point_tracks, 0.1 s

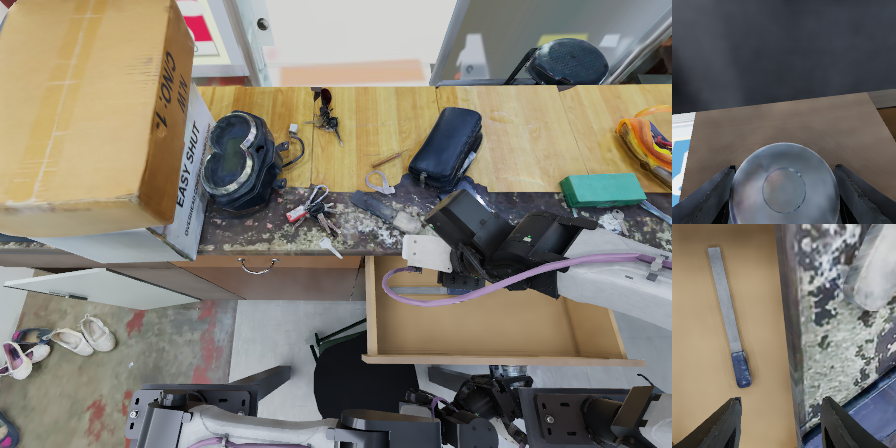R 209 64 568, 0 11 99, 9 -99 11, 40. L 376 324 624, 90 -35 27, -13 37 92, 49. Camera 797, -1 -37 -93
0: (475.6, 258.0, 0.449)
1: (445.5, 273.7, 0.565)
2: (447.2, 241.7, 0.571)
10: (472.1, 409.8, 0.592)
11: (506.0, 378.3, 0.656)
12: (529.1, 382.0, 0.592)

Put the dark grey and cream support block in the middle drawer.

0: (450.1, 219.1, 0.459)
1: (423.8, 254.3, 0.565)
2: (431.8, 222.2, 0.583)
10: (473.2, 411.6, 0.588)
11: (509.9, 380.9, 0.644)
12: (527.0, 383.8, 0.598)
